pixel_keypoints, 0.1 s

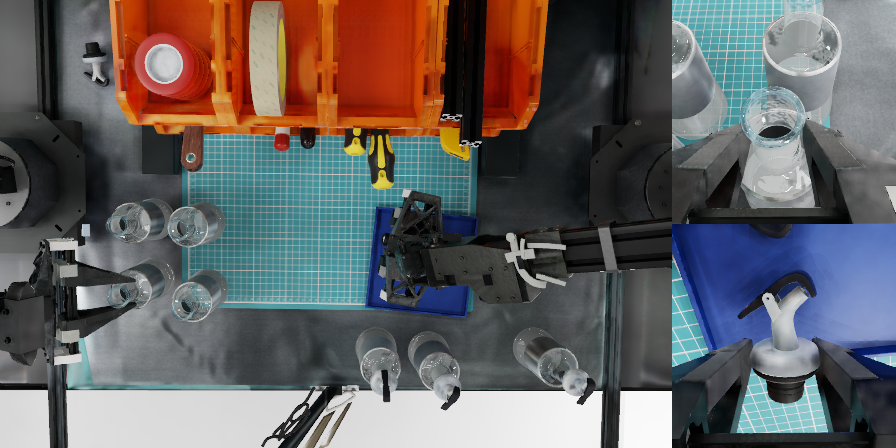R 88 25 832, -14 -8 99, -21 98 5, 31. L -276 91 744, 84 -4 54, 0 100 9, 26. Camera 866, 0 7 -100

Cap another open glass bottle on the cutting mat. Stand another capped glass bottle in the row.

R587550464559520470550560464 L181626470288628471287589473
